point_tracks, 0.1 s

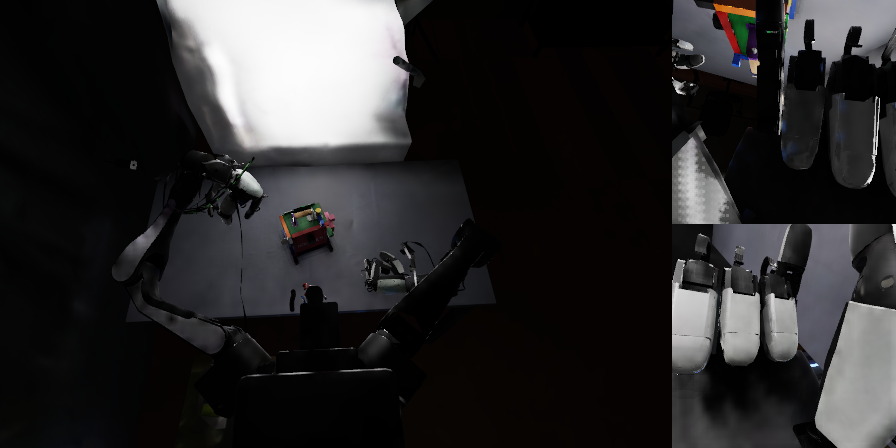R 124 114 1200, -36 -31 88, 89 -39 23, 34, tips 39 104 71, 42 44 77, 24 76 9, 40 74 -4, 55 72 -17. L -293 -19 1113, 4 96 28, 64 -24 73, 52, tips 29 -110 76, 31 -33 78, 19 -71 12, 33 -72 -1, 47 -71 -13. Camera 1194, 1 -48 -88
0: (393.1, 275.3, 1.094)
1: (367.3, 262.8, 1.194)
2: (382.0, 255.8, 1.206)
3: (0.039, 0.104, 0.071)
4: (0.042, 0.044, 0.077)
5: (0.024, 0.076, 0.009)
6: (0.040, 0.074, -0.004)
7: (0.055, 0.072, -0.017)
10: (233.2, 177.8, 1.079)
11: (247.5, 215.1, 1.139)
12: (227.5, 220.5, 1.086)
13: (0.029, -0.110, 0.076)
14: (0.031, -0.033, 0.078)
15: (0.019, -0.071, 0.012)
16: (0.033, -0.072, -0.001)
17: (0.047, -0.071, -0.013)

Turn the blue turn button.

done
